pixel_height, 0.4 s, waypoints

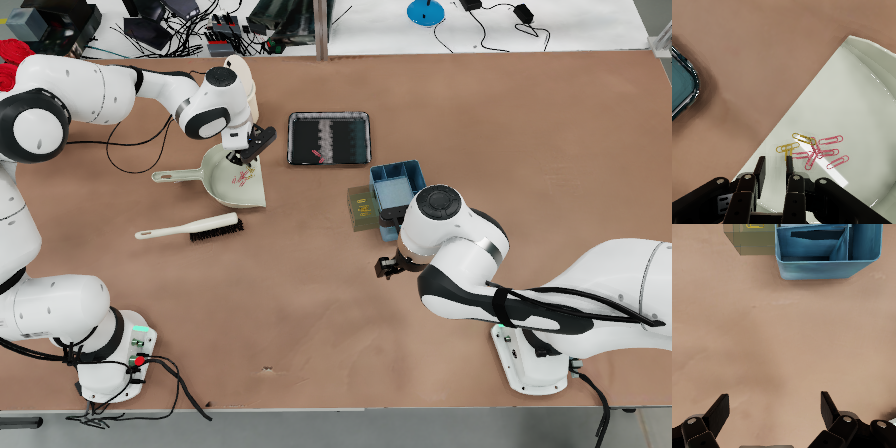R 162 955 308, 1 100 0, 98 -1 20, 88. L -259 1099 710, 0 100 1, -66 1 -75, 24. Camera 1141, 0 91 41, 100 0 0

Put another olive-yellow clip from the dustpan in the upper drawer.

R406272186500500500501 L245163023497507500500
